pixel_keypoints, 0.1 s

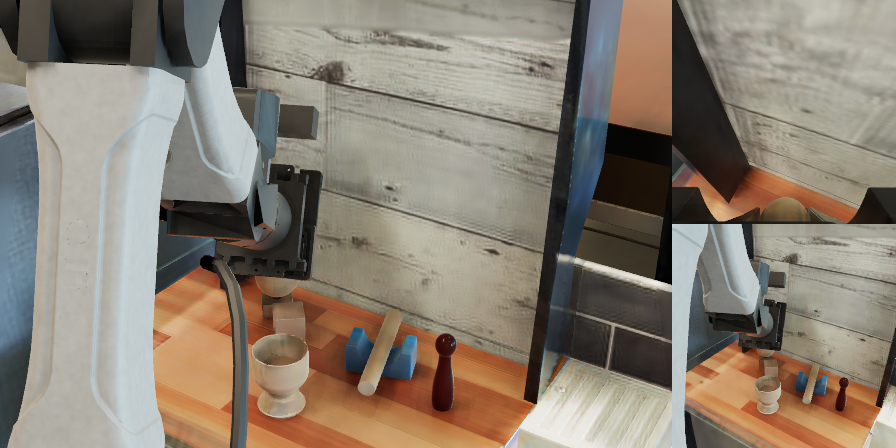R -58 46 947, 16 8 98, 98 8 -16, 40. Camera 531, 0 -88 -47

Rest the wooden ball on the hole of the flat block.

R411569502415572501468580502
